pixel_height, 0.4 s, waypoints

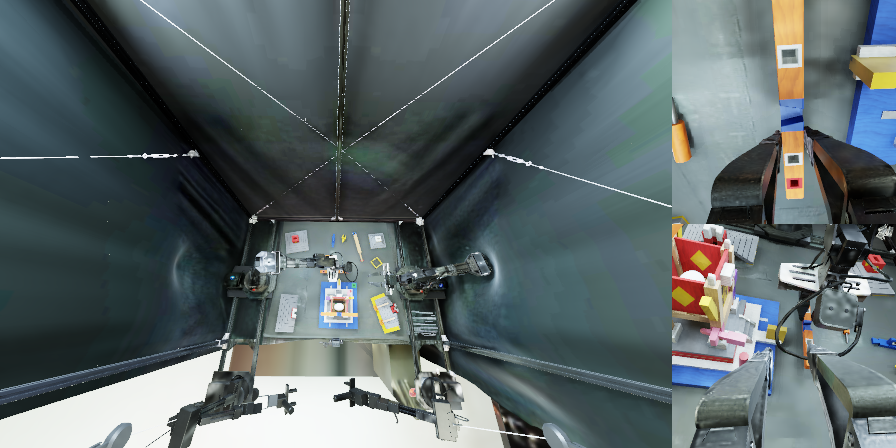R 187 1019 165, -93 37 2, -7 -22 97, 24. L -14 1188 240, 0 100 0, 0 0 -100, 16. Camera 1234, 1 90 43, 100 -1 0

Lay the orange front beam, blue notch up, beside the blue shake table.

R368275163477525484501 L331272046500500500484
